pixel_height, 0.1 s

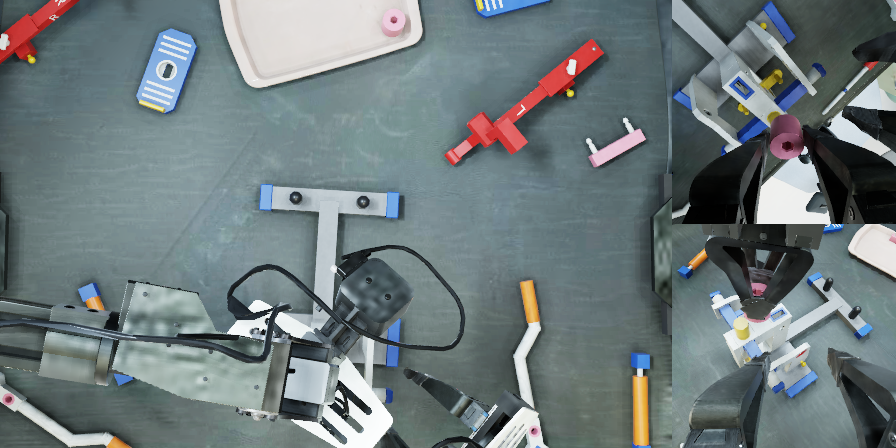R 68 700 -140, -62 55 55, 61 -10 79, 43. L 0 703 -129, 20 96 -19, 74 -28 -61, 25. Camera 871, 2 100 3, 100 -2 0

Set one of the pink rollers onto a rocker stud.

R390412182503501511499 L327393178499501497488
